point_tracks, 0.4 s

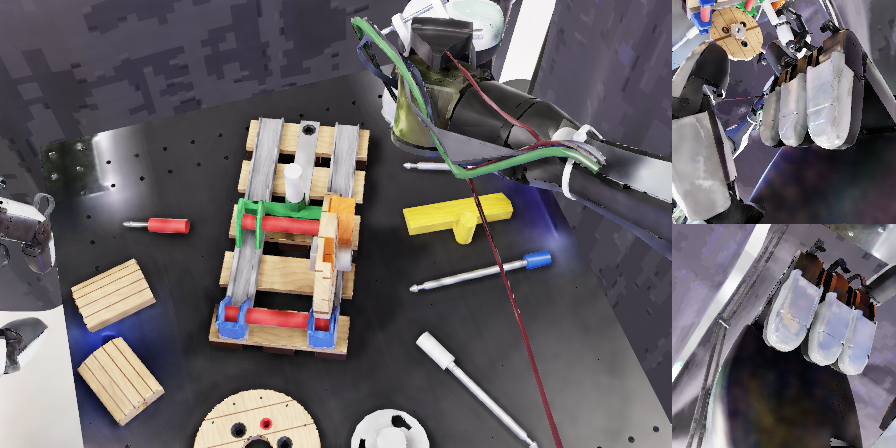R 78 -128 824, -46 25 85, -38 81 -45, 29, tips 32 97 71, 33 43 77, 25 75 6, 39 75 -6, 52 74 -22. L -213 49 565, 61 21 76, 4 -97 23, 32, tips 23 -96 69, 22 -39 72, 23 -72 9, 39 -70 -3, 56 -67 -12. Camera 698, 0 -49 -87
0: (483.6, 49.0, 0.722)
1: (419.3, 82.8, 0.835)
2: (403.4, 117.8, 0.813)
3: (0.032, 0.097, 0.071)
4: (0.033, 0.043, 0.077)
5: (0.025, 0.075, 0.006)
6: (0.039, 0.075, -0.006)
7: (0.052, 0.074, -0.022)
10: (-147.3, 264.5, 0.474)
11: (39.7, 258.1, 0.571)
12: (30.0, 330.5, 0.559)
13: (0.023, -0.096, 0.069)
14: (0.022, -0.039, 0.072)
15: (0.023, -0.072, 0.009)
16: (0.039, -0.070, -0.003)
17: (0.056, -0.067, -0.012)

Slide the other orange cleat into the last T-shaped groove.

0: (481.2, 57.3, 0.732)
1: (418.8, 87.7, 0.846)
2: (401.0, 126.7, 0.822)
3: (0.033, 0.096, 0.071)
4: (0.033, 0.044, 0.077)
10: (-147.8, 264.5, 0.474)
11: (39.9, 254.3, 0.572)
12: (29.2, 334.1, 0.558)
